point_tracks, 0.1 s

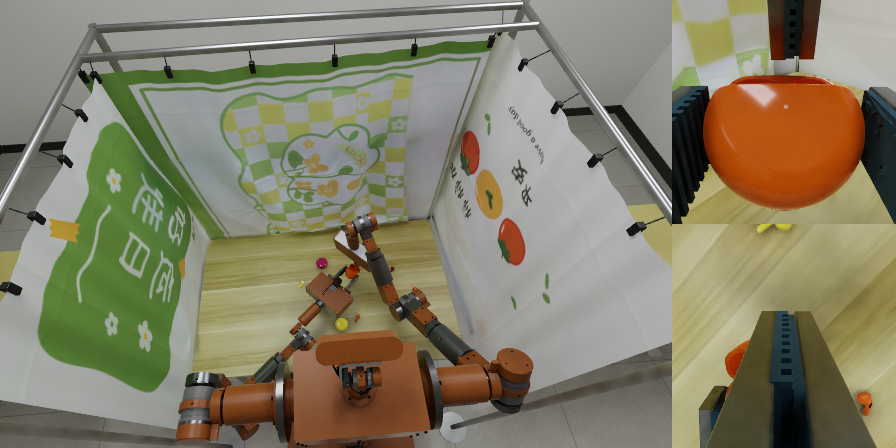R 83 149 1366, 14 47 87, 75 52 -40, 0. L 53 191 1373, 67 -59 44, 74 54 -40, 49. Camera 1395, -2 -54 -84
0: (355.2, 250.6, 1.261)
1: (356.0, 261.8, 1.370)
2: (360.1, 264.8, 1.362)
10: (328.5, 295.5, 1.320)
11: (356.7, 279.4, 1.359)
12: (343.1, 268.7, 1.387)

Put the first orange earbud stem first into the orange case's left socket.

0: (368.7, 252.1, 1.249)
1: (365.2, 263.5, 1.358)
2: (369.3, 266.8, 1.351)
10: (328.5, 295.5, 1.320)
11: (352.4, 276.1, 1.368)
12: (347.3, 272.0, 1.378)
